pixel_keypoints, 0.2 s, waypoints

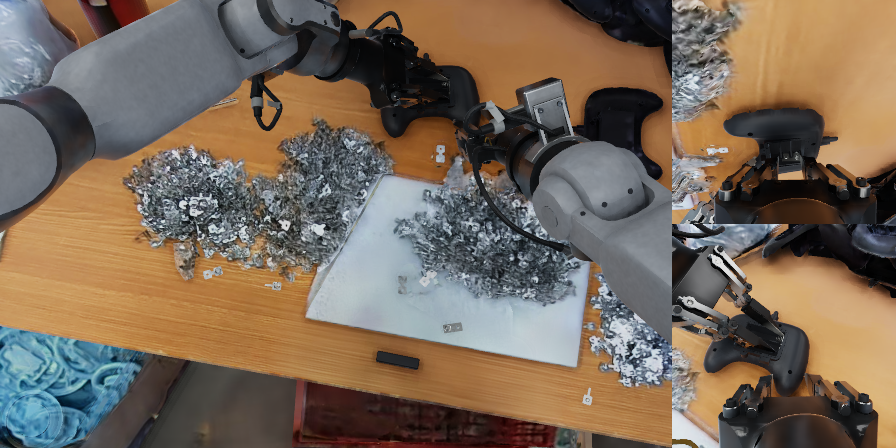R 163 -128 1115, -25 -33 91, 93 -36 12, 35. L 129 -166 1121, 72 12 68, -4 -98 22, 23. Camera 1038, 0 -30 -95

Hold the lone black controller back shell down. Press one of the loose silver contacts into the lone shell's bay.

R679379500620351501656331500 L531248481598256483602312482
